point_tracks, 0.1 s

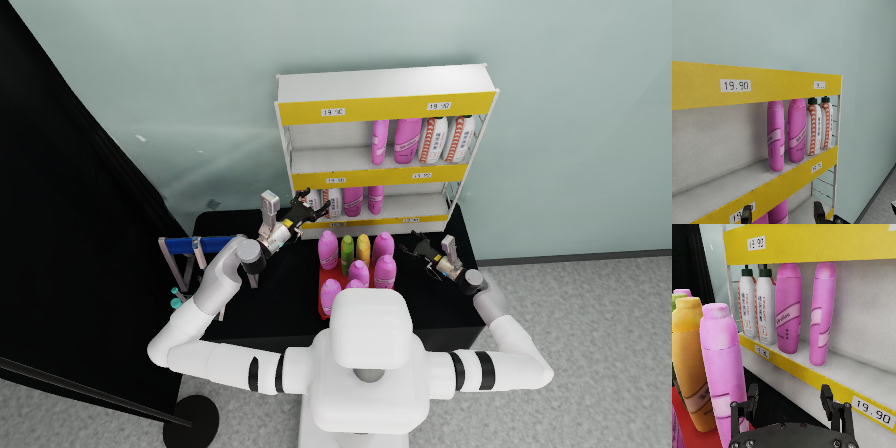R 265 60 1350, -75 -54 38, 66 -62 42, 69. L -55 -72 1046, 63 -64 44, 78 49 -39, 69. Camera 1364, -3 -56 -83
0: (436.8, 259.6, 1.304)
1: (401.6, 248.4, 1.332)
2: (415.8, 232.9, 1.369)
10: (287.3, 226.0, 0.993)
11: (328.5, 206.2, 1.028)
12: (304.7, 191.4, 1.063)

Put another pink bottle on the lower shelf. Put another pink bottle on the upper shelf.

0: (440.0, 271.8, 1.294)
1: (403.8, 262.5, 1.319)
2: (416.8, 245.6, 1.359)
10: (279.7, 234.5, 1.012)
11: (321.3, 217.0, 1.050)
12: (298.7, 201.4, 1.085)
